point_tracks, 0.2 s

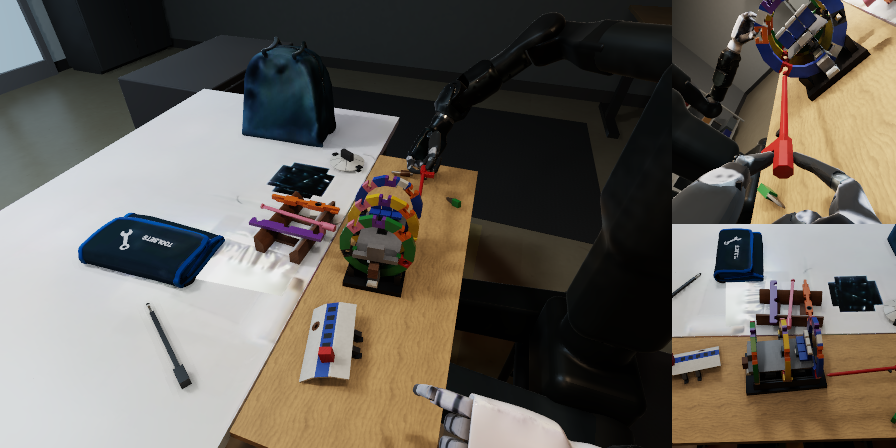R 211 -129 950, -6 77 -64, -68 44 59, 14, tips 9 94 175, 10 130 186, -6 89 119, -24 94 123, -44 99 121. L 101 187 439, -61 -1 79, -71 -44 -55, 24, tips -13 103 175, -12 150 179, 3 103 116, 23 104 115, 41 111 118. Camera 570, 0 -77 -63
0: (419.7, 139.4, 1.027)
1: (429.3, 166.9, 0.940)
2: (418.0, 174.1, 0.960)
3: (0.009, 0.094, 0.175)
4: (0.010, 0.130, 0.186)
5: (-0.006, 0.089, 0.119)
6: (-0.024, 0.094, 0.123)
7: (-0.044, 0.099, 0.121)
10: (535.2, 440.2, 0.344)
11: (414.8, 387.8, 0.427)
12: (437.6, 395.9, 0.451)
13: (-0.013, 0.103, 0.175)
14: (-0.012, 0.150, 0.179)
15: (0.003, 0.103, 0.116)
16: (0.023, 0.104, 0.115)
17: (0.041, 0.111, 0.118)

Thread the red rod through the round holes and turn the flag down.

0: (419.3, 139.5, 1.025)
1: (426.3, 168.2, 0.941)
2: (419.7, 172.6, 0.953)
10: (535.0, 439.9, 0.344)
11: (413.6, 387.3, 0.426)
12: (438.7, 396.2, 0.452)
